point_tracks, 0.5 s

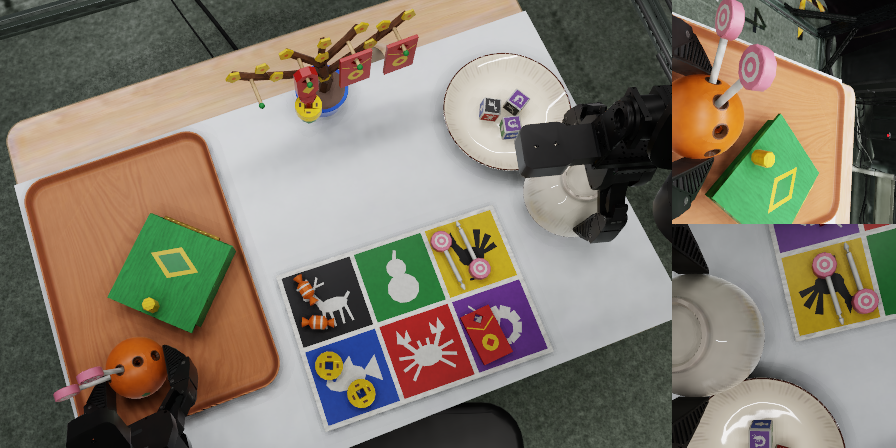R 306 -43 855, 0 27 96, -10 -96 26, 107. L -248 181 826, -32 -47 82, 90 -42 11, 76. Camera 877, 0 -26 -96
0: (607.2, 157.5, 0.739)
1: (580.2, 238.0, 0.838)
2: (561.7, 145.8, 0.871)
10: (146.8, 437.3, 0.727)
11: (174.3, 350.5, 0.831)
12: (103.3, 384.2, 0.821)

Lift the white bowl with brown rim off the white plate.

0: (630.1, 200.8, 0.737)
1: (596.4, 260.8, 0.841)
2: (583.5, 196.8, 0.864)
10: (146.5, 437.3, 0.727)
11: (158.9, 357.7, 0.829)
12: (118.4, 376.9, 0.823)
